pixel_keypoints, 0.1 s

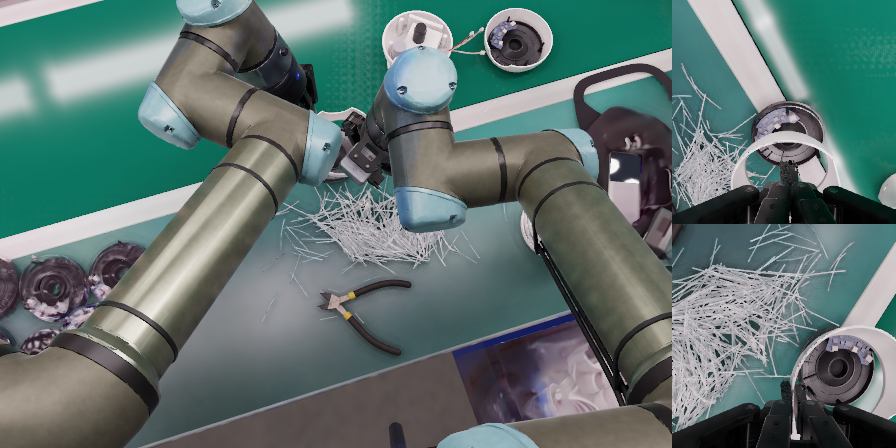R 54 -100 979, -14 18 97, -76 -65 1, 5. L -34 -150 961, 34 32 88, 19 -95 26, 0. Camera 1000, 0 -28 -96

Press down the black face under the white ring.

R538365511528407510518394510 L436296512470345511467363511
